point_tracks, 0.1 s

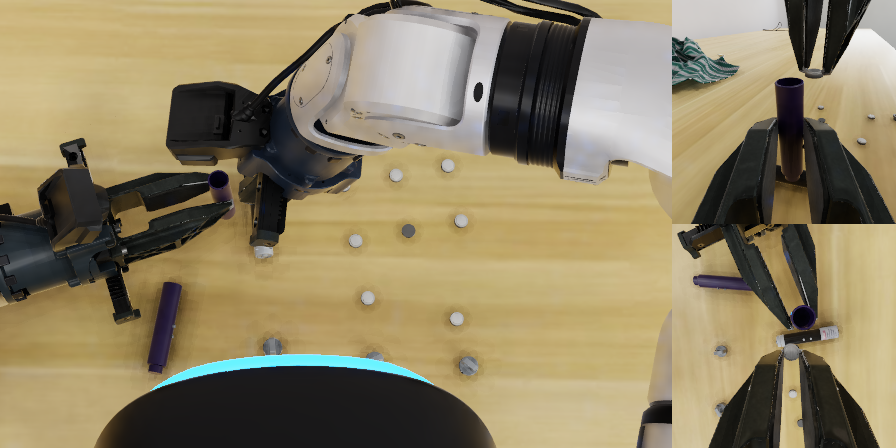R -48 -22 781, -38 26 89, 8 -95 31, 8. L -77 -17 814, 95 -30 10, 32 90 -28, 12. Camera 842, 1 -30 -95
0: (330.4, 118.4, 0.674)
1: (252.8, 208.5, 0.776)
2: (257.3, 164.7, 0.785)
10: (22.6, 255.7, 0.801)
11: (219.2, 220.4, 0.809)
12: (203.9, 173.4, 0.818)

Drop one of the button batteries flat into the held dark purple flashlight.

0: (327.8, 114.4, 0.671)
1: (248.9, 200.4, 0.774)
2: (252.7, 164.6, 0.781)
10: (22.2, 255.4, 0.801)
11: (215.9, 211.3, 0.811)
12: (206.5, 182.2, 0.817)
